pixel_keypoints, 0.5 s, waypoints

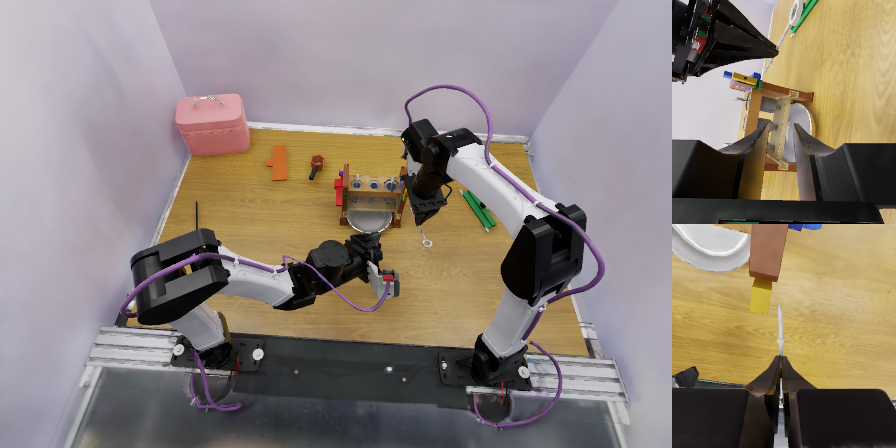R 199 -13 845, -4 37 93, 98 -15 11, 2. L 98 42 815, 83 -33 45, 11 88 46, 26. Camera 843, 2 -54 -84

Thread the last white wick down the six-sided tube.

R596459499579493499585492498 L520577484563550474564533466
